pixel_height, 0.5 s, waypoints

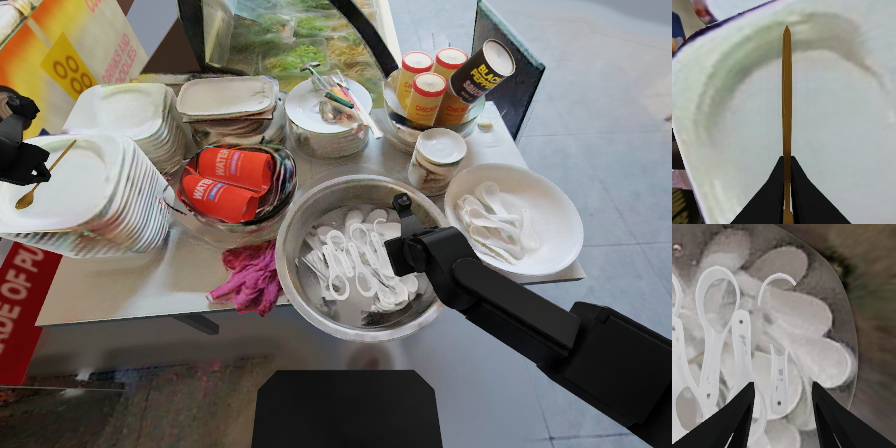R 131 562 259, -14 91 40, 94 -1 33, 45. L -552 435 358, -17 93 32, 96 23 -15, 4. Base. Camera 638, 0 87 50, 100 1 0

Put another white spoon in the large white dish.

R401254072499500500501 L046179196498500499496 B500500500
